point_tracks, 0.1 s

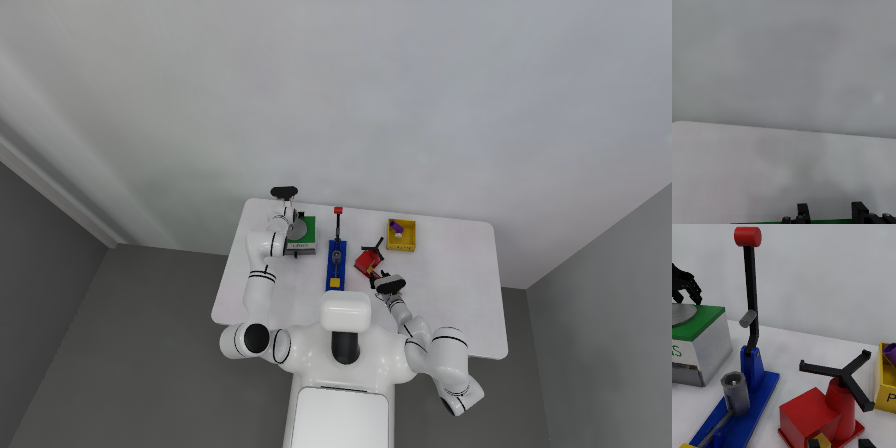R 159 194 1337, -20 -38 90, 97 -20 12, 35. L -172 -39 1472, 0 -2 100, 100 -2 0, 40. Camera 1379, 0 -51 -86
0: (387.9, 292.4, 1.229)
1: (370.7, 276.4, 1.334)
2: (384.5, 273.2, 1.341)
10: (291.6, 214.8, 1.352)
11: (302.1, 214.7, 1.472)
12: (288.0, 215.0, 1.472)

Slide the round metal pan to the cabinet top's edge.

0: (387.9, 292.4, 1.229)
1: (370.6, 276.4, 1.334)
2: (384.6, 273.2, 1.341)
10: (291.5, 216.2, 1.349)
11: (302.1, 216.3, 1.469)
12: (287.9, 216.5, 1.469)
